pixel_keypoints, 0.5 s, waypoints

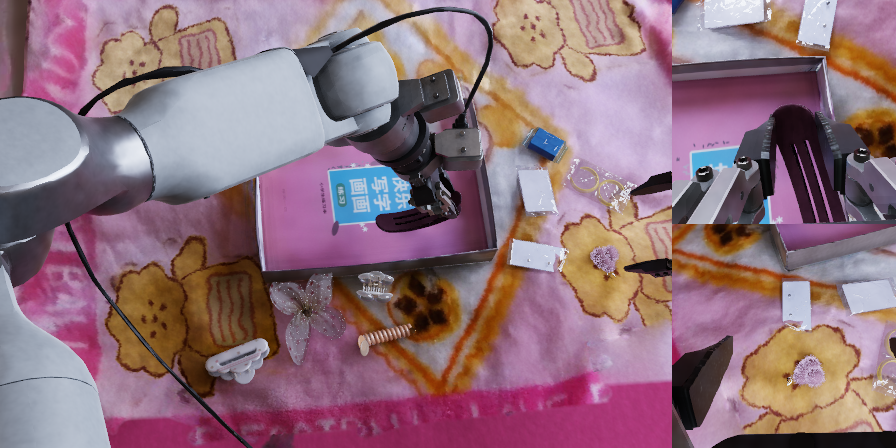R 351 9 1003, -61 19 77, 19 -91 37, 99. L 142 -25 1043, 42 37 83, 7 89 -44, 25. Camera 1064, 0 -38 -93

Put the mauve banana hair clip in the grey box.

R873481500787583499793443501 L590361564618409573615389559
